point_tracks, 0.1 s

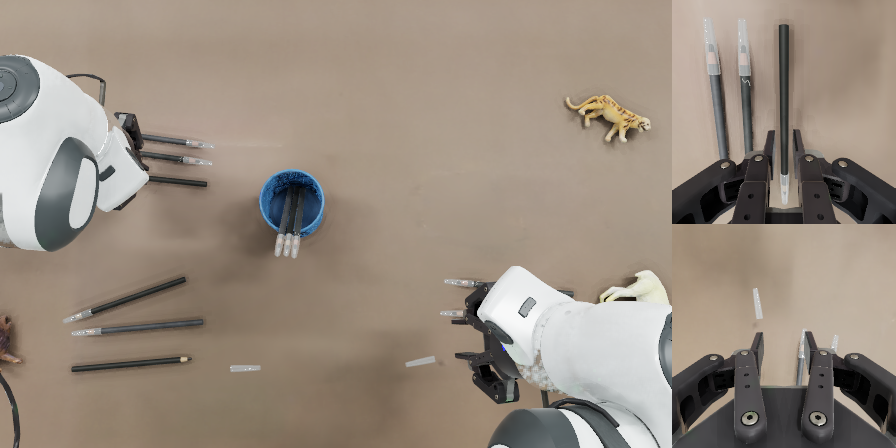R 164 146 759, -31 14 94, -6 -99 12, 40. L -288 -73 863, 2 14 99, -11 99 -13, 18. Camera 883, 1 -12 -99
0: (520.4, 343.2, 0.646)
1: (466.4, 362.1, 0.756)
2: (462.2, 314.8, 0.763)
10: (104.8, 152.6, 0.744)
11: (136.4, 186.5, 0.861)
12: (140.4, 161.0, 0.866)

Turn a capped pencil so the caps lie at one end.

0: (520.3, 343.2, 0.646)
1: (466.4, 362.3, 0.756)
2: (462.2, 314.7, 0.763)
10: (103.4, 154.3, 0.744)
11: (132.4, 187.5, 0.860)
12: (136.2, 161.5, 0.865)
